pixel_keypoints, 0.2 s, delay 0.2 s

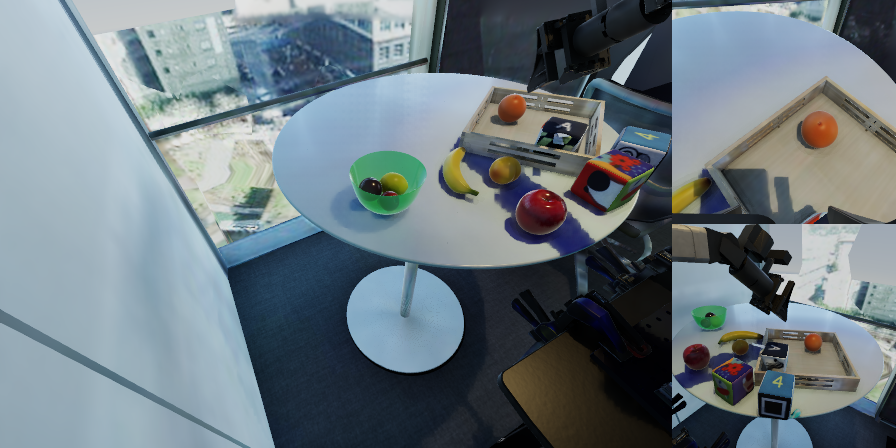R 441 -290 622, -14 -9 99, 96 -26 11, 74. Camera 447, -8 -69 -71

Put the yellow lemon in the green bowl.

R764313430682375430718355451
